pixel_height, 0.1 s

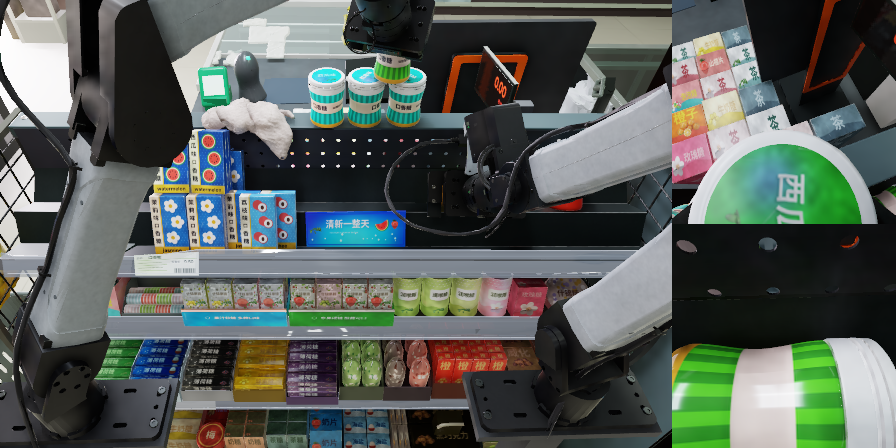R 212 499 571, 0 70 72, 100 0 -1, 96. L 86 287 647, 23 70 68, 94 1 -34, 52. Camera 551, 1 70 71, 100 -1 0

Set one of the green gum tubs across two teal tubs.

R463191059504499501501 L391048262498501500490
